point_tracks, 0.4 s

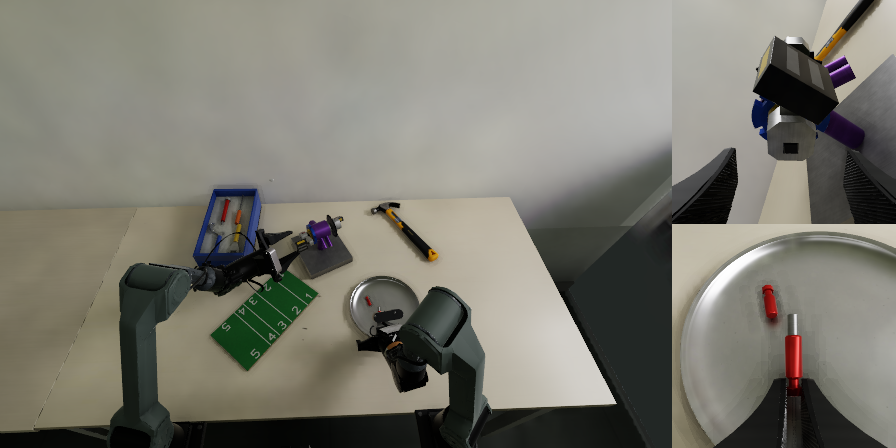R 125 274 904, -13 -17 98, 99 -13 11, 8. L -129 58 965, 75 -40 53, 27 91 30, 60. Camera 895, 0 -64 -77
0: (395.6, 348.4, 0.786)
1: (377.1, 325.7, 0.902)
2: (387.2, 324.1, 0.905)
10: (255.1, 263.1, 0.902)
11: (295.7, 256.1, 0.978)
12: (287.0, 231.4, 0.953)

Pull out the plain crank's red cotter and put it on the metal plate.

0: (396.2, 348.5, 0.787)
1: (379.7, 326.0, 0.904)
2: (386.9, 324.8, 0.906)
10: (255.1, 263.1, 0.902)
11: (295.7, 256.1, 0.977)
12: (287.0, 231.3, 0.953)
